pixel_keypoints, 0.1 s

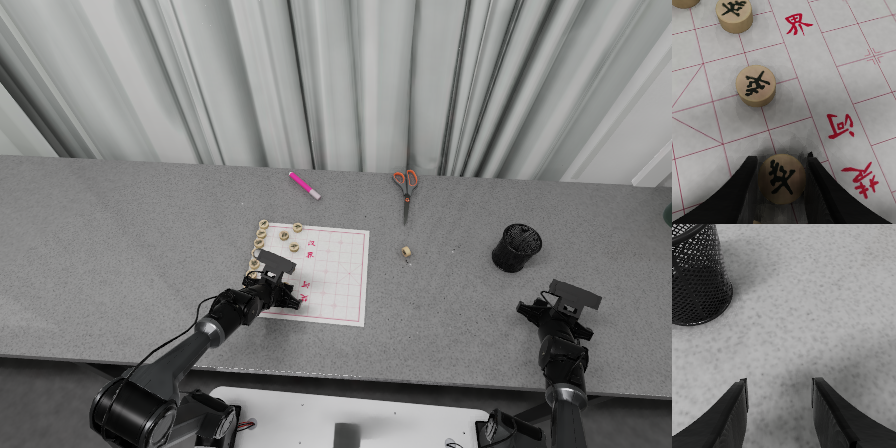R 476 185 877, 33 -20 92, 90 36 -25, 36. L -128 154 957, 25 -1 97, 90 36 -23, 25. Camera 905, 0 -57 -82

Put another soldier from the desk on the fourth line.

R721659500700616499721630501 L428609507456600507442590505
